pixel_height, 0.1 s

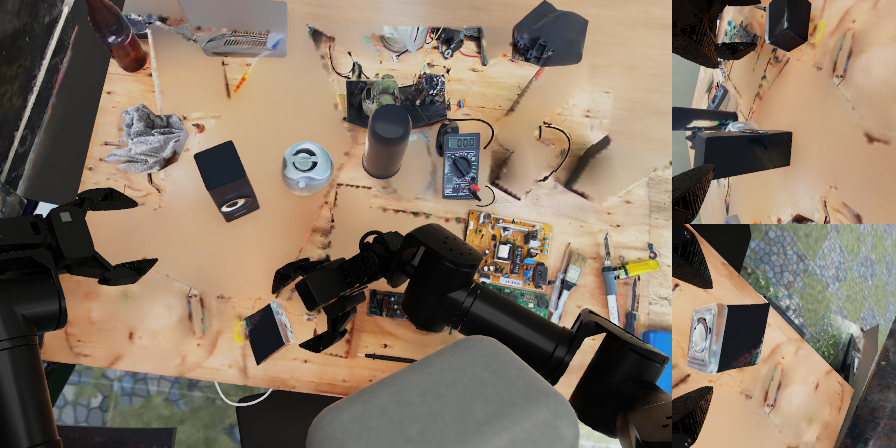R -88 1126 100, -64 70 -31, -47 -4 88, 92. L -289 1010 227, 67 70 25, -40 5 92, 92. Camera 1202, 0 97 23, 100 0 0

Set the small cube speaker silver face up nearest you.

R279325055500500499499 L151232192500500500500
